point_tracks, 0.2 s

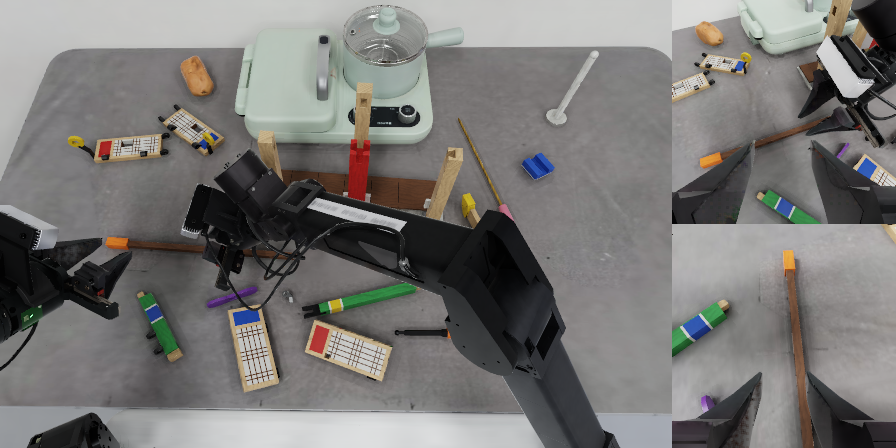R -197 35 711, -68 27 68, 14 -86 49, 33. L -283 36 559, 35 -36 87, 91 36 -21, 41. Camera 702, 0 -49 -87
0: (253.3, 225.4, 0.629)
1: (206.4, 261.1, 0.698)
2: (215.8, 231.3, 0.724)
10: (14.7, 302.3, 0.455)
11: (127.8, 262.2, 0.552)
12: (88.7, 243.8, 0.565)

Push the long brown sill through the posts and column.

0: (256.5, 219.9, 0.657)
1: (209.7, 256.7, 0.721)
2: (216.6, 228.5, 0.747)
10: (13.3, 302.8, 0.452)
11: (127.1, 261.2, 0.549)
12: (86.7, 242.4, 0.561)
